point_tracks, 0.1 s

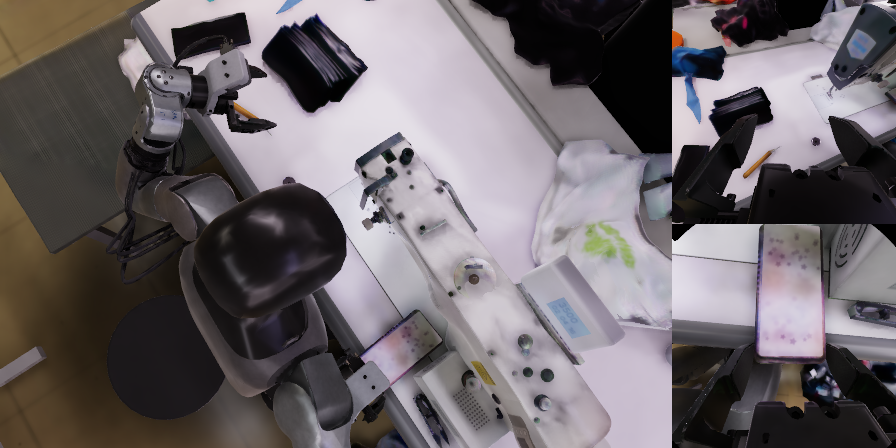R 52 267 1001, 46 -21 86, 62 77 -15, 75. L -112 -196 914, 81 -2 58, 19 95 -23, 82. Camera 1051, 0 -19 -98
0: (334.0, 411.3, 0.898)
1: (349.1, 355.8, 1.009)
2: (383.4, 399.8, 0.994)
10: (192.7, 91.6, 0.844)
11: (270.4, 129.6, 0.902)
12: (259.9, 71.6, 0.926)

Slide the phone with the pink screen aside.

0: (334.1, 411.2, 0.898)
1: (348.0, 354.0, 1.009)
2: (384.9, 401.4, 0.994)
